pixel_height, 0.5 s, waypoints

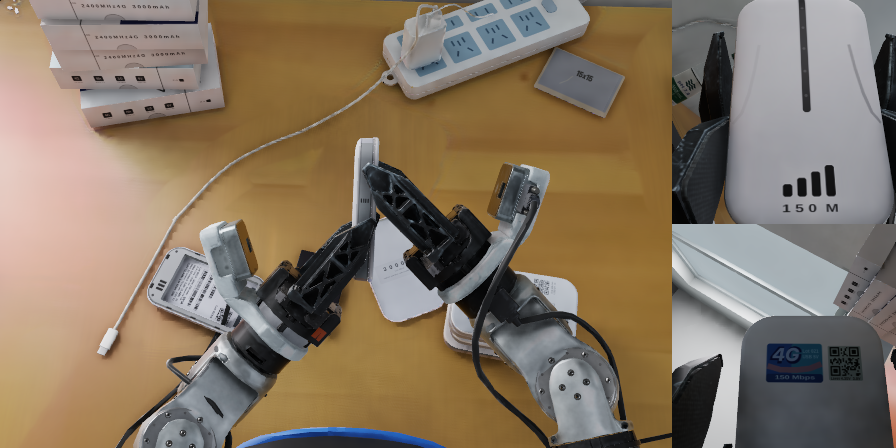R 28 538 295, -68 -38 62, 1 85 53, 79. L 22 562 261, 67 -41 62, -3 -85 -53, 64. Camera 739, 0 91 43, 100 0 0

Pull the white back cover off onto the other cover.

R383173201500500499501 L364227178501500500485
